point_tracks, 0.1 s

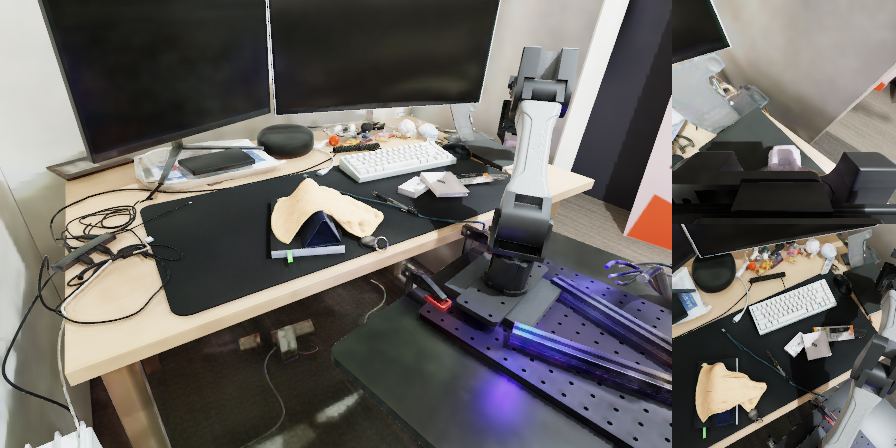R 522 -242 1135, 27 19 94, 93 19 -30, 45. Camera 410, 1 -86 -50
0: (519.1, 125.2, 1.022)
1: (500.1, 141.3, 1.145)
2: (523.5, 143.9, 1.125)

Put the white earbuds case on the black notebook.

0: (519.5, 133.8, 1.034)
1: (509.5, 150.4, 1.150)
2: (516.6, 151.4, 1.143)
